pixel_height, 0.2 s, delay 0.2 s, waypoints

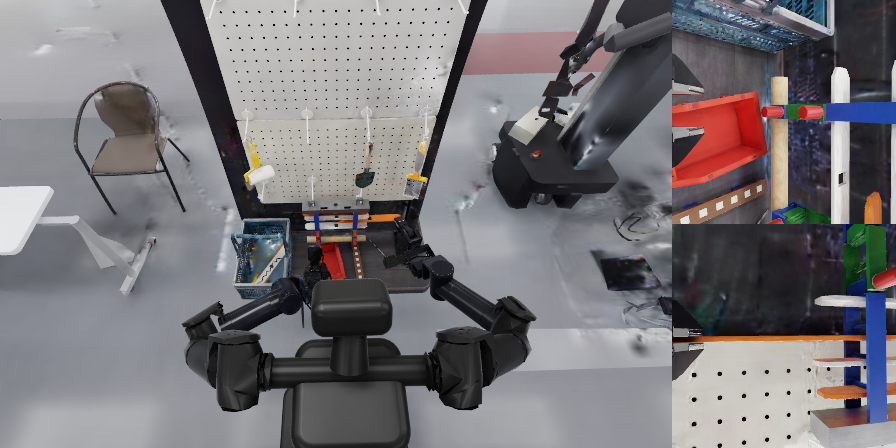R 227 1082 757, -37 0 93, 0 -100 0, 5. L -81 1159 608, -3 64 77, 100 1 3, 25. Camera 1342, -1 82 57, 100 1 0

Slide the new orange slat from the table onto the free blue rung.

R382222259499500500495 L317266183500500500501
